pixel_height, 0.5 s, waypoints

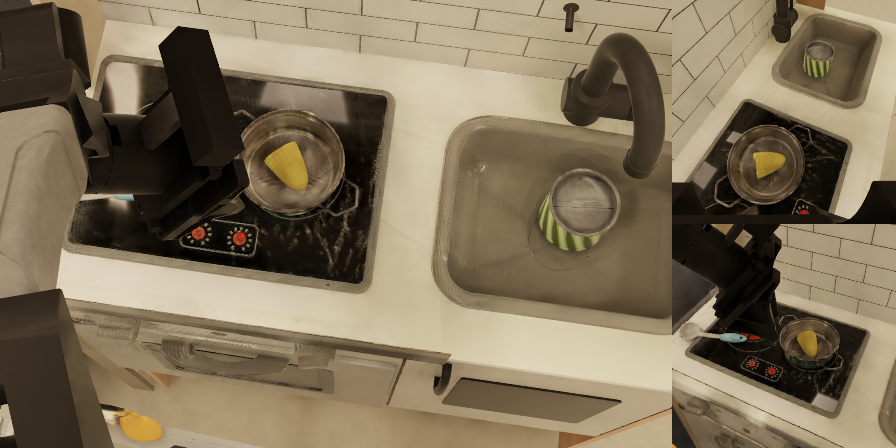R -94 788 277, 71 66 23, 30 0 -95, 45. Camera 876, 0 96 29, 100 0 0

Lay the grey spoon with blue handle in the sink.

R100170082496523507501
